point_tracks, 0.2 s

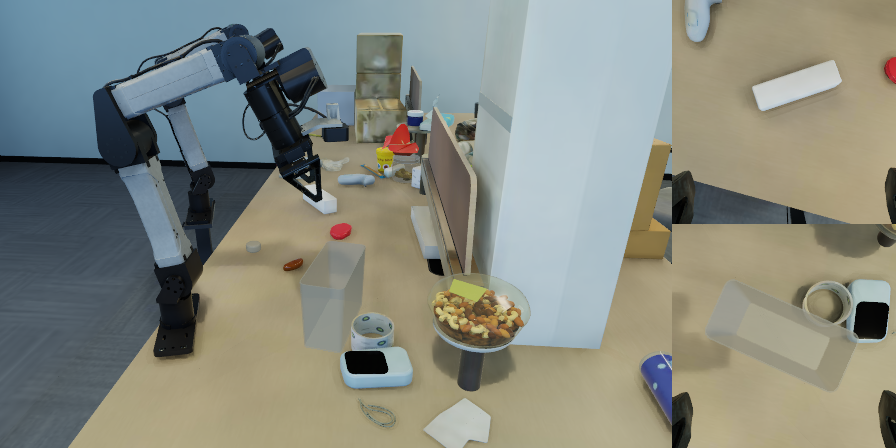R -42 -71 865, 43 79 43, 16 40 -90, 98. L -169 -354 1493, 48 77 42, 18 38 -91, 98. Camera 577, 0 -92 -39
0: (280.0, 124.3, 0.813)
1: (308.6, 173.7, 0.918)
2: (316.5, 195.5, 0.811)
10: (259.5, 73.2, 1.443)
11: (282.5, 111.7, 1.439)
12: (279.5, 105.4, 1.546)

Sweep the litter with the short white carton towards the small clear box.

0: (279.3, 127.6, 0.812)
1: (308.1, 179.6, 0.901)
2: (315.7, 194.0, 0.831)
10: (260.7, 76.5, 1.452)
11: (282.6, 114.0, 1.456)
12: (282.1, 109.0, 1.541)
